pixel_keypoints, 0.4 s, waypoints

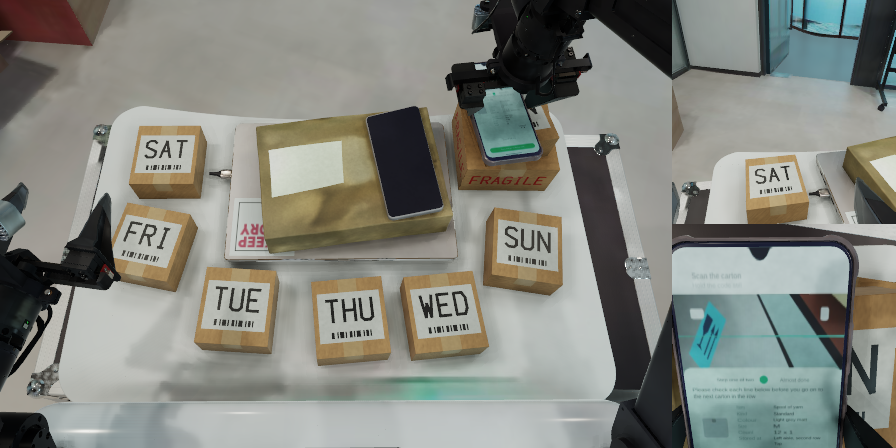R 214 -155 696, -1 28 96, 99 -12 5, 74. L -275 -21 530, 17 -84 51, 98 11 -14, 88. Camera 704, 0 -42 -91

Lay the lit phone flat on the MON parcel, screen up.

R719249528652331522708316526 L149618490267495550171489544
